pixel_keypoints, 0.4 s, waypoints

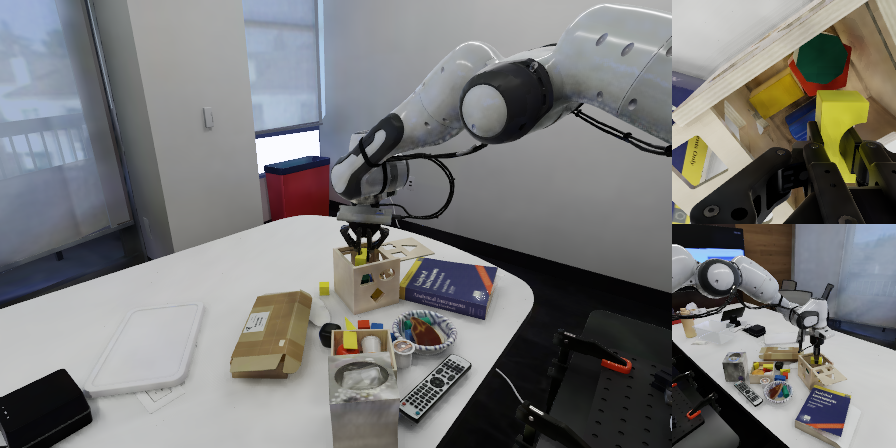R 78 89 1091, 1 91 42, -98 -7 17, 19. Camera 616, -3 -93 -37

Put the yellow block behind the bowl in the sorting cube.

R524500512527558513520557510
